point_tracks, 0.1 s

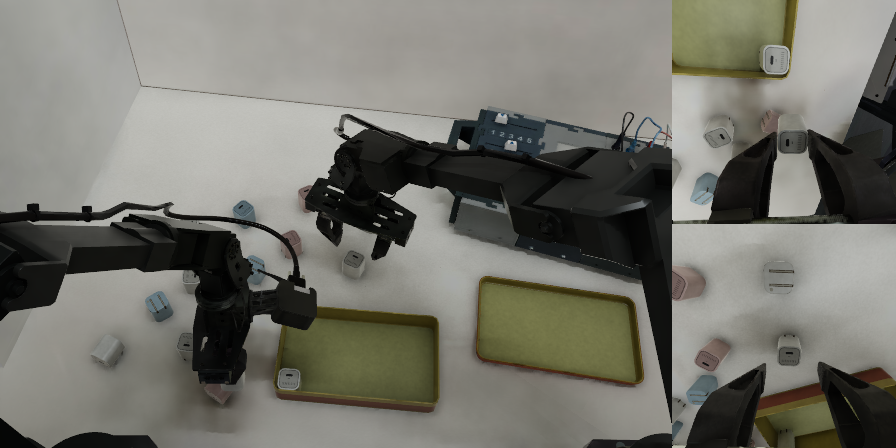R 30 34 886, 0 56 83, 90 36 -24, 52. L -137 181 760, -2 76 65, 2 65 -76, 29. Camera 820, 0 -57 -82
0: (358.5, 198.1, 0.787)
1: (334.1, 237.9, 0.894)
2: (378.4, 255.7, 0.877)
10: (218.4, 302.6, 0.682)
11: (226.0, 382.8, 0.741)
12: (230.6, 350.7, 0.779)

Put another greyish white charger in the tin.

0: (358.5, 198.2, 0.787)
1: (334.1, 238.0, 0.895)
2: (378.5, 255.8, 0.877)
10: (252.6, 290.6, 0.690)
11: (257.3, 368.5, 0.751)
12: (260.3, 346.9, 0.778)
